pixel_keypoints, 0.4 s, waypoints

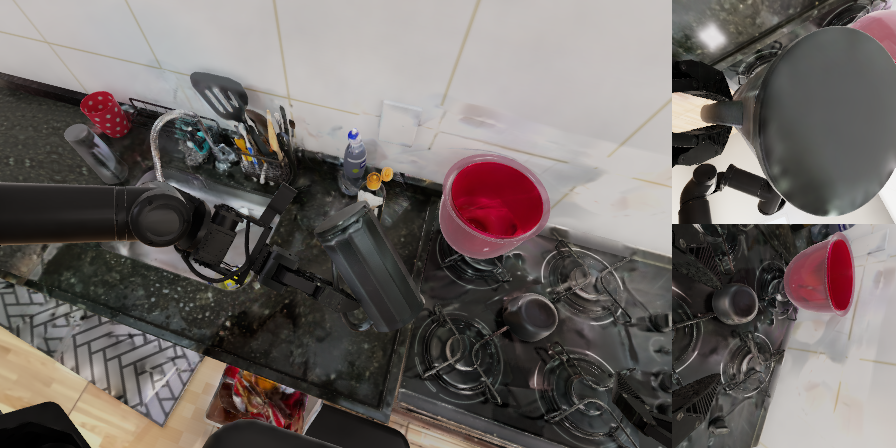R 507 234 580, -2 -45 89, 100 -7 -1, 95. L 28 138 588, 87 47 17, 16 6 -99, 24. Camera 815, 0 -46 -89

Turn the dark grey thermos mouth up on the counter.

L419539441487580370490581334
